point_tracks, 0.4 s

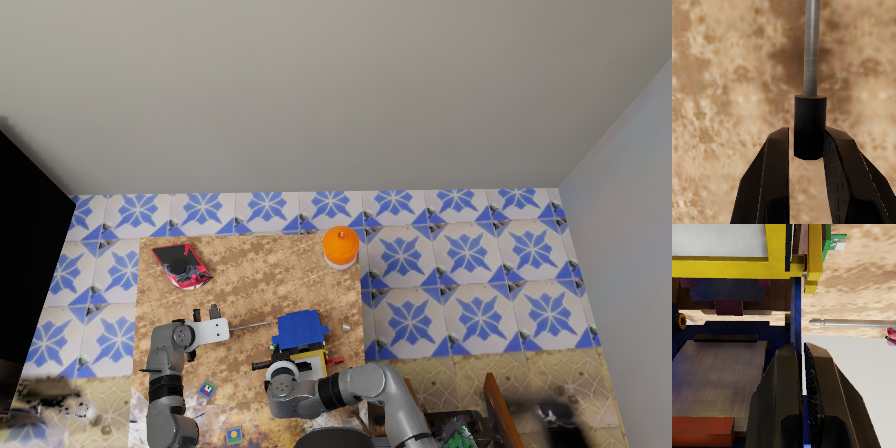R -122 276 1035, -15 -32 94, -98 18 -10, 3. L -293 256 1080, 20 17 97, 19 96 -21, 14. Camera 1146, 2 -44 -90
0: (284.0, 381.2, 0.923)
1: (286.5, 346.1, 1.036)
2: (276.5, 348.1, 1.034)
10: (183.9, 337.1, 0.964)
11: (211.5, 341.0, 1.076)
12: (209.5, 326.5, 1.083)

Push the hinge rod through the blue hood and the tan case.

0: (283.6, 381.2, 0.922)
1: (285.8, 346.1, 1.035)
2: (277.0, 347.9, 1.033)
10: (184.2, 337.1, 0.965)
11: (212.2, 337.9, 1.078)
12: (211.1, 329.2, 1.082)
